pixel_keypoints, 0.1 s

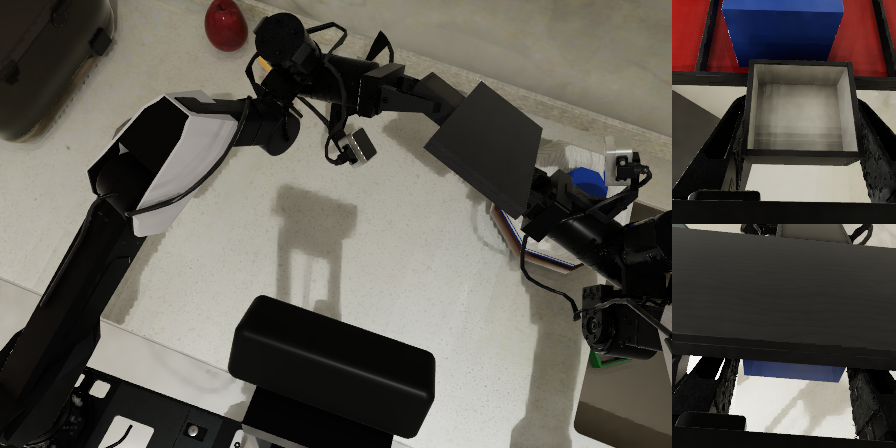R 183 -63 550, -80 -60 10, 41 -42 81, 58. L 118 -144 555, 91 27 -31, 40 -41 82, 58. Camera 781, 1 -28 -96

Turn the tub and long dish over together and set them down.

R736518500648431507652414495 L500290503599317506589321519
